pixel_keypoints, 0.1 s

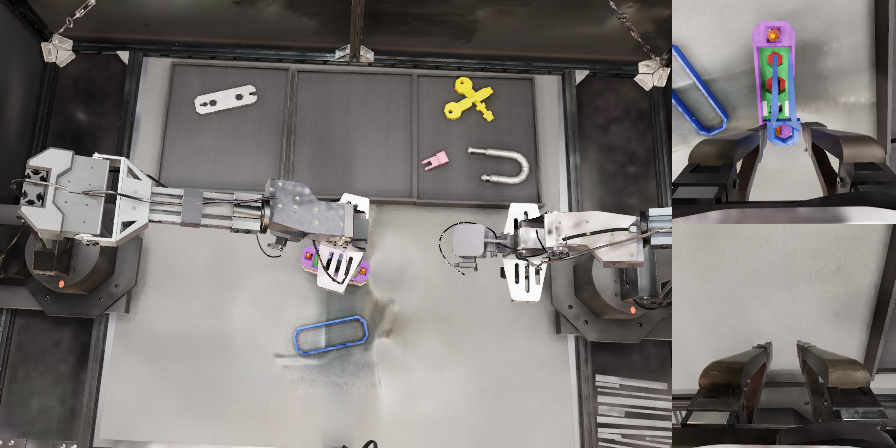R 285 65 970, -1 24 97, 5 -97 24, 20. L 26 56 967, 9 25 96, 27 -94 22, 27. Camera 1061, 0 -23 -97

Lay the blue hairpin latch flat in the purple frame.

R694537500671578499670539501 L508536509514550505511567511
